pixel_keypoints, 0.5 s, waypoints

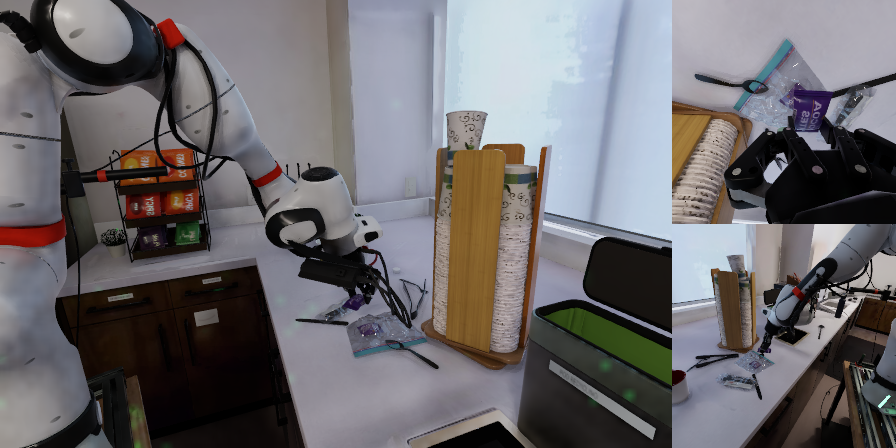R 59 178 814, 26 81 53, -83 -10 55, 39. Camera 511, -5 -96 -27

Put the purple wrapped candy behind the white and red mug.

R500529747514578735510575709
